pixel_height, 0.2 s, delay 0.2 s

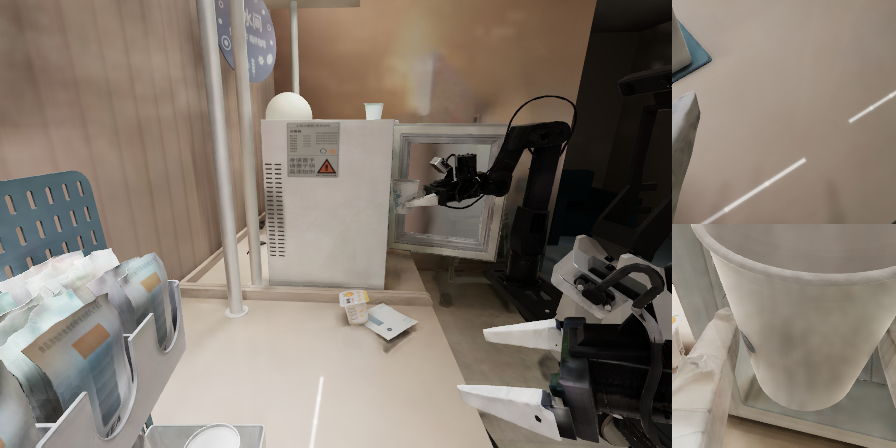R 194 181 848, -98 17 -13, -14 1 99, 61. L 153 221 261, -74 36 57, 60 -2 80, 98. Camera 428, 0 28 96, 100 0 0

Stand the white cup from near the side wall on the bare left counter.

R429211246501469500490 L473275251505527504501
